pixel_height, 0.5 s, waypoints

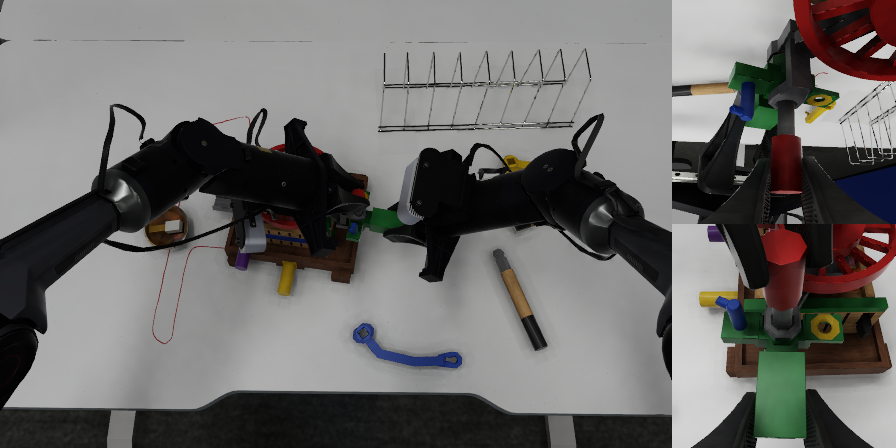R 73 735 337, -67 73 17, 22 -2 98, 24. L 16 676 345, 73 67 16, -20 -3 98, 16. Camera 853, -1 91 42, 100 1 0

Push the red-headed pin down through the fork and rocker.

R396225118500499500476 L353203159497500507484
